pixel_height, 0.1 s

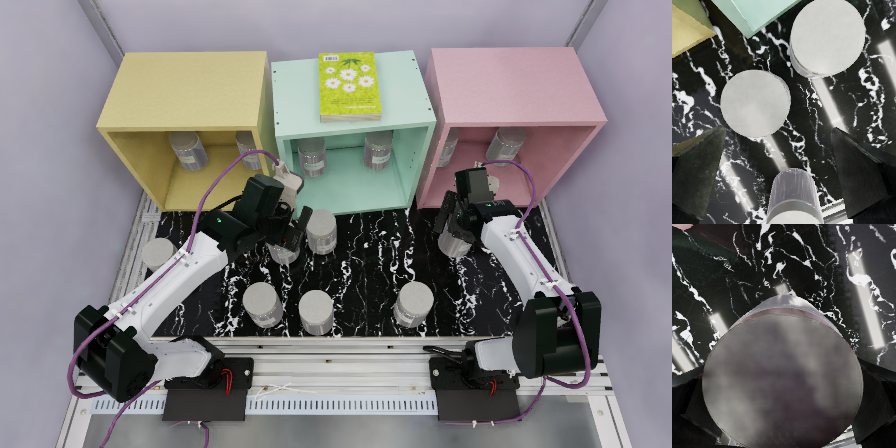R 298 852 454, 19 86 47, 93 0 -37, 81. L -130 790 434, 29 74 61, 88 3 -47, 86. Camera 974, -1 87 49, 100 1 0

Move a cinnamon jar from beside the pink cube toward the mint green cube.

R446222140506509497468 L268228197518469495501
